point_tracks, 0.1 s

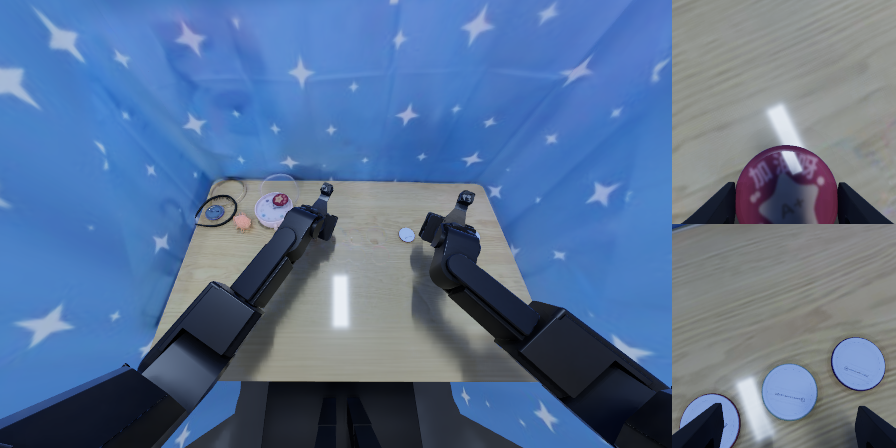R 287 7 582, 29 -20 94, 91 36 -20, 62. L -34 -7 641, 24 -3 97, 90 38 -21, 48. Base. Camera 613, 1 -50 -87
0: (450.6, 238.4, 0.470)
1: (426.1, 221.3, 0.590)
2: (456.4, 232.1, 0.574)
10: (310.4, 222.8, 0.524)
11: (334.8, 226.1, 0.634)
12: (314.7, 217.6, 0.648)
base: (0.000, 0.000, 0.000)

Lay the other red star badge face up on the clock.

0: (450.6, 238.4, 0.470)
1: (425.9, 221.3, 0.591)
2: (456.5, 232.2, 0.574)
10: (299.0, 221.1, 0.520)
11: (318.0, 221.4, 0.635)
12: (310.9, 218.7, 0.639)
